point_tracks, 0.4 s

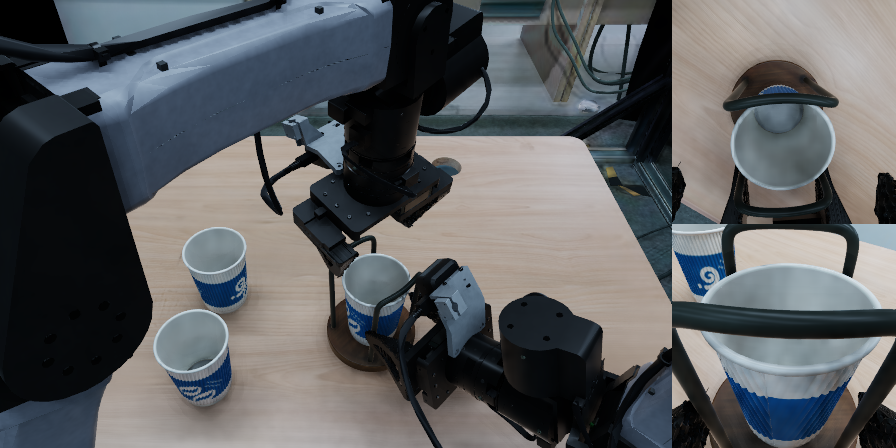R 67 107 580, -66 -28 70, 72 -50 48, 71. L 34 16 530, -1 61 80, 77 -50 39, 93. Camera 554, 0 -71 -71
0: (491.1, 371.7, 0.497)
1: (368.5, 345.9, 0.558)
2: (423.2, 296.9, 0.602)
10: (379.0, 156.1, 0.435)
11: (410.4, 212.9, 0.552)
12: (326.5, 270.2, 0.508)

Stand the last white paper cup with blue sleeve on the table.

0: (490.9, 371.6, 0.497)
1: (373.8, 340.8, 0.563)
2: (418.5, 301.0, 0.599)
10: (395.3, 160.6, 0.445)
11: (419.5, 219.2, 0.562)
12: (340.1, 276.6, 0.512)
